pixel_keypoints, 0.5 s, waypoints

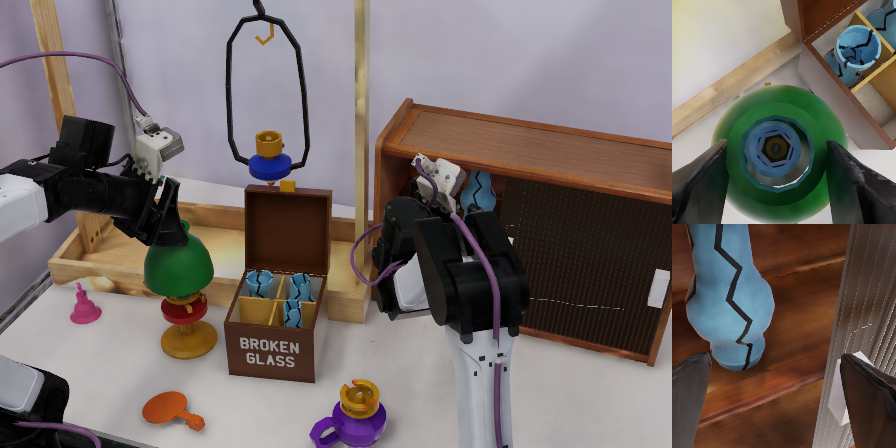R 212 -9 1217, 72 -48 51, 69 40 -60, 75. L -248 7 1169, 62 11 78, 69 39 -60, 52. Camera 884, 0 -83 -55

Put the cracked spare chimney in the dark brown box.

R590533530615455523661486527 L271509511348532516326509507
